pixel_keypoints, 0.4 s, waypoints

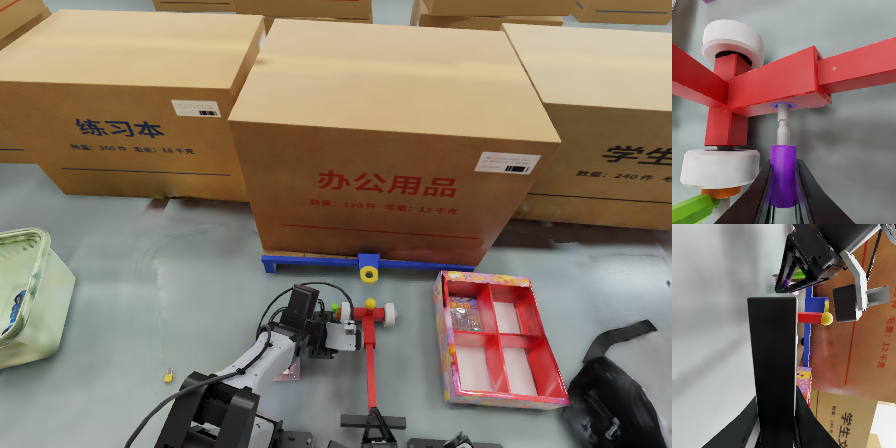R 76 390 680, -4 -62 78, 3 -78 -62, 16. L 18 271 821, 63 25 74, -1 95 -32, 16. Camera 863, 1 -62 -79

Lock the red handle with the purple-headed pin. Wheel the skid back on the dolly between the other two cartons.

R546879499536790492537784507 L482663503514669506514657499
